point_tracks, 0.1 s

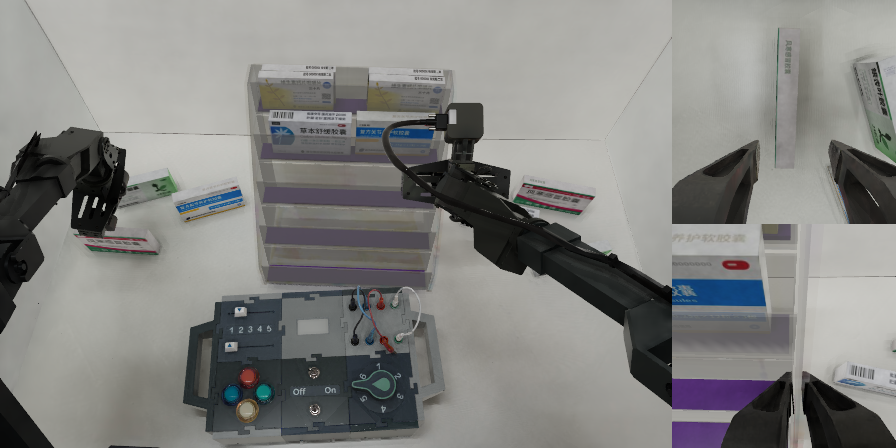R 171 -77 792, 2 -26 97, 100 1 -2, 4. L -381 -18 845, -24 42 88, 8 -89 45, 46. Camera 862, 0 -50 -87
0: (460.4, 190.1, 0.676)
1: (435.9, 175.7, 0.792)
2: (451.1, 175.8, 0.791)
10: (98.7, 178.1, 0.740)
11: (117.0, 196.6, 0.860)
12: (106.0, 231.0, 0.830)

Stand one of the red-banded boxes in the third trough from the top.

0: (460.4, 190.1, 0.676)
1: (437.2, 175.7, 0.792)
2: (449.8, 175.8, 0.791)
10: (100.2, 185.2, 0.757)
11: (117.2, 203.8, 0.876)
12: (105.8, 237.9, 0.844)
